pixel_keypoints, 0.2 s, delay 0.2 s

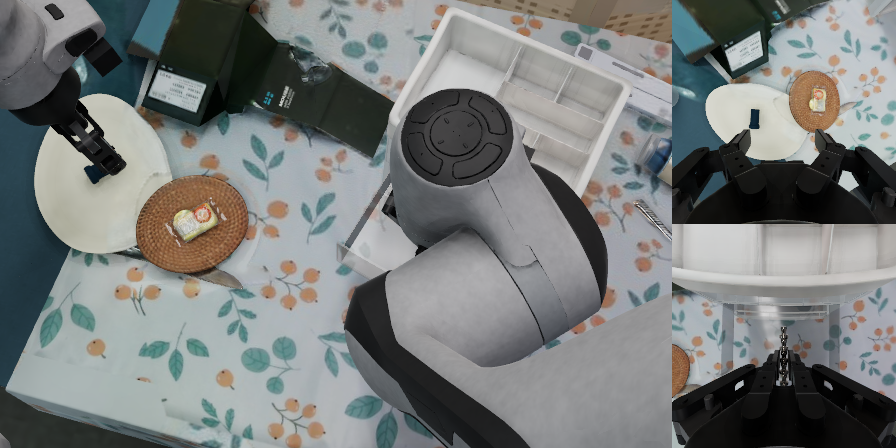R 114 20 754, 12 23 97, 88 43 -21, 10. L -278 -95 816, 13 33 94, 65 68 -33, 80. Camera 862, 0 -44 -90

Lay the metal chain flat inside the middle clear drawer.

R599479533589513527605524530 L208298500284417501240338499
